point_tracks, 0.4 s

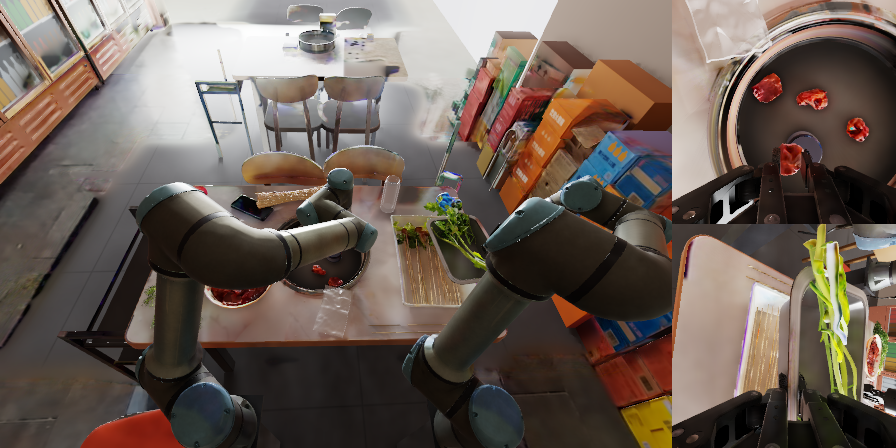R 472 74 987, -68 55 49, -72 -36 -59, 11. L 8 71 1131, -2 64 77, -88 -37 29, 24. Camera 1036, 2 -65 -76
0: (524.2, 226.9, 0.928)
1: (489.0, 249.3, 0.996)
2: (484.7, 246.1, 0.977)
10: (339.3, 222.1, 1.039)
11: (333.0, 241.4, 1.137)
12: (343.8, 246.1, 1.124)

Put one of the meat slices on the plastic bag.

0: (524.2, 226.8, 0.928)
1: (488.3, 248.6, 0.992)
2: (485.5, 246.6, 0.981)
10: (339.1, 224.3, 1.018)
11: (335.7, 245.0, 1.113)
12: (340.8, 247.3, 1.107)
